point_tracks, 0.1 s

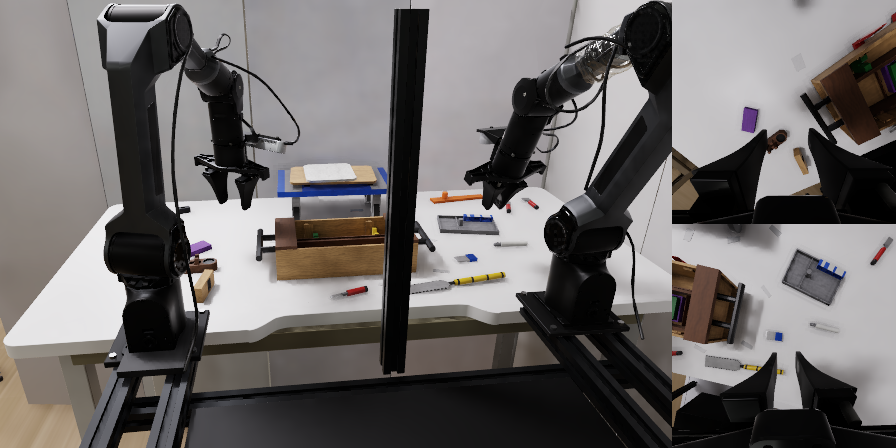R 298 -42 949, -12 74 66, 93 -15 34, 22. L -199 -47 982, 0 88 47, 88 22 -42, 51. Camera 475, 0 -92 -40
0: (515.4, 149.3, 0.869)
1: (483.6, 203.7, 0.942)
2: (501.9, 200.6, 0.956)
10: (228.8, 141.4, 0.926)
11: (249.5, 203.7, 0.967)
12: (220.7, 196.5, 0.996)

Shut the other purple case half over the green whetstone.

0: (515.5, 149.2, 0.869)
1: (483.7, 203.6, 0.942)
2: (502.0, 200.6, 0.956)
10: (216.3, 151.8, 0.943)
11: (236.1, 213.5, 0.980)
12: (209.5, 205.1, 1.015)
